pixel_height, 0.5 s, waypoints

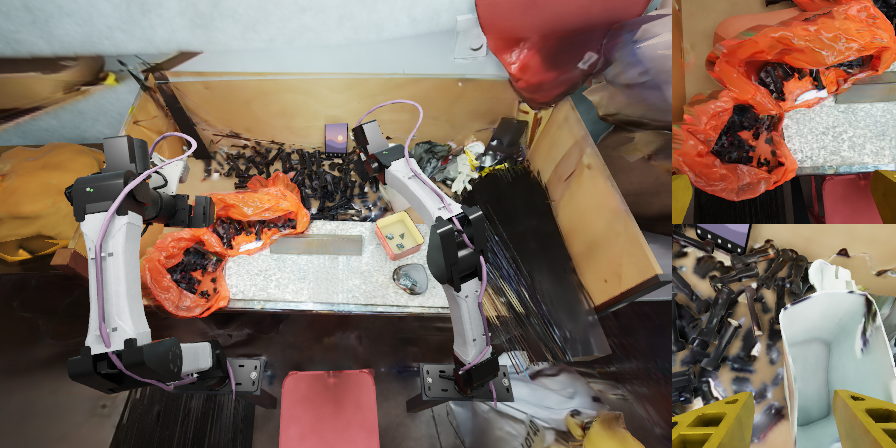R 98 773 660, 6 76 65, 91 -30 27, 42. L -327 621 406, 3 89 45, 100 -1 -5, 94. Camera 936, -1 85 52, 100 1 0

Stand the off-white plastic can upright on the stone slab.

R377173119495499500501
